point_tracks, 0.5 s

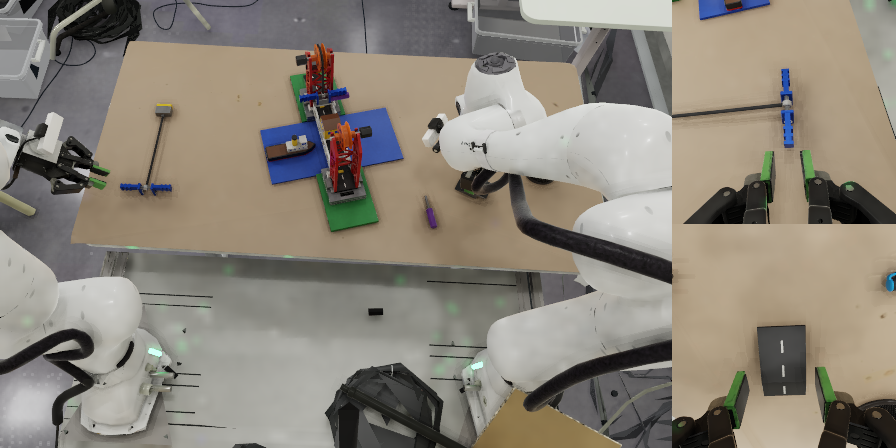R 317 -101 1186, 13 52 85, 48 -78 40, 56. L -514 -100 1144, 75 30 59, -1 90 -44, 23. Camera 1051, 2 -44 -90
0: (480.9, 145.6, 1.085)
1: (468.7, 192.2, 1.171)
2: (481.4, 167.3, 1.202)
10: (42.5, 157.7, 1.073)
11: (99.5, 186.7, 1.134)
12: (103.6, 169.9, 1.153)

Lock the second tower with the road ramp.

0: (480.2, 150.2, 1.100)
1: (468.6, 195.9, 1.186)
2: (481.0, 171.0, 1.216)
10: (42.5, 157.7, 1.073)
11: (99.5, 186.6, 1.134)
12: (103.6, 170.0, 1.153)
